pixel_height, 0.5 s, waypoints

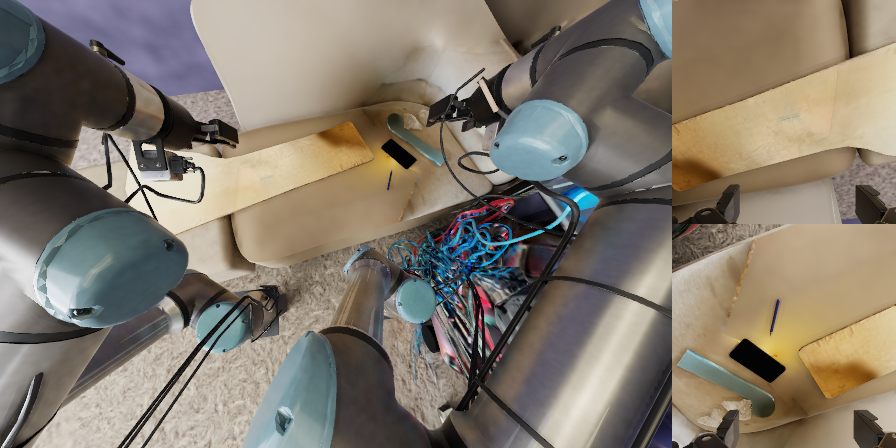R 287 349 365, -6 88 46, -100 -8 3, 88. L -250 357 290, -2 89 45, -100 1 -7, 88. Camera 752, 6 95 30, 100 -6 0

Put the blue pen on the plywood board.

R450126345484562528500 L306151317480513502500
